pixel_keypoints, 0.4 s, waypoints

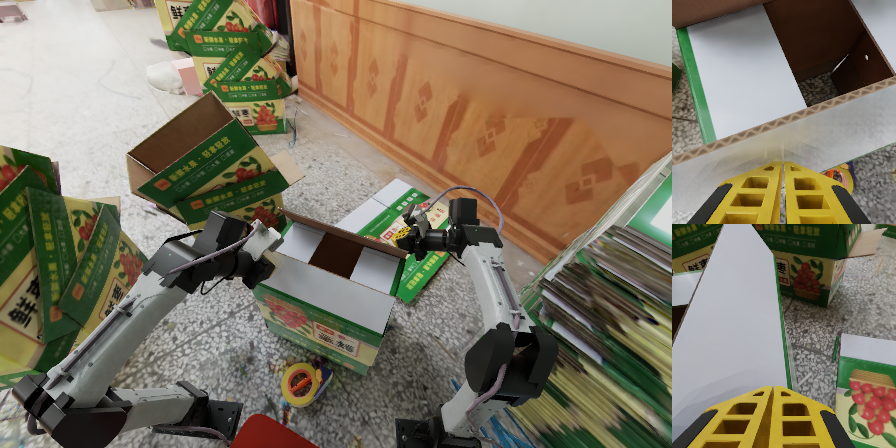R 166 41 746, -80 0 60, 48 -60 64, 0. L -166 106 675, 44 18 88, 72 51 -46, 0. Camera 1053, 2 -66 -75

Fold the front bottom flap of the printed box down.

R592550452549555471551548471 L415542585449550574444543573
